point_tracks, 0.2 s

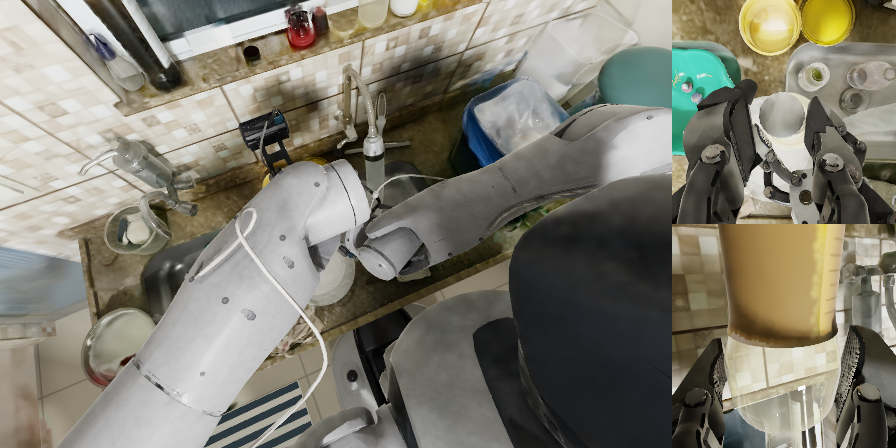R -71 -41 639, -67 -33 67, -65 70 -31, 71. L -82 -85 536, -25 -27 93, 90 -41 13, 28. Camera 818, 0 -30 -95
0: (340.6, 222.9, 0.559)
1: (318.1, 193.1, 0.653)
2: (291.3, 219.6, 0.624)
10: (302.0, 189.6, 0.424)
11: (304.8, 175.2, 0.539)
12: (281.9, 184.9, 0.533)

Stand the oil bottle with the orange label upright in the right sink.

0: (360.5, 223.5, 0.584)
1: (332.5, 198.3, 0.672)
2: (318.6, 212.1, 0.659)
10: (283.7, 191.9, 0.427)
11: (284.9, 181.6, 0.541)
12: (275.2, 185.2, 0.539)
